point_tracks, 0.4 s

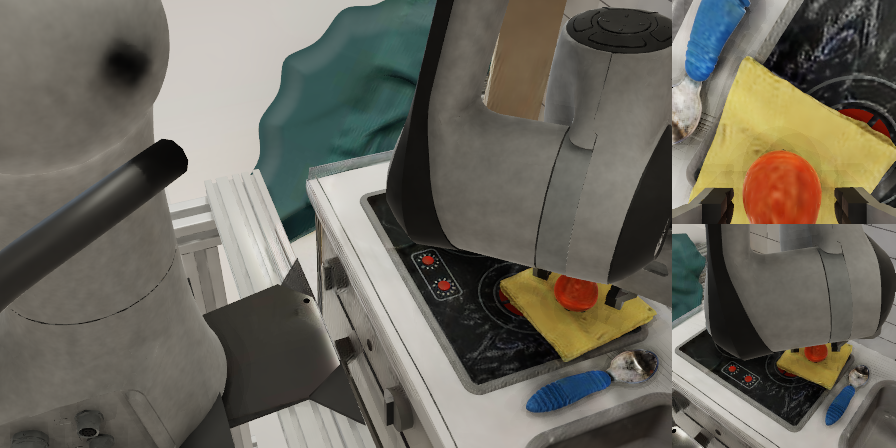R 231 54 645, 17 64 75, -81 -34 47, 57. Camera 521, 0 -72 -70
0: (593.7, 197.0, 0.555)
1: (619.8, 296.8, 0.627)
2: (540.7, 265.9, 0.663)

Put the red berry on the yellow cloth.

0: (595.2, 176.4, 0.536)
1: (622.2, 282.4, 0.608)
2: (539.5, 250.8, 0.644)
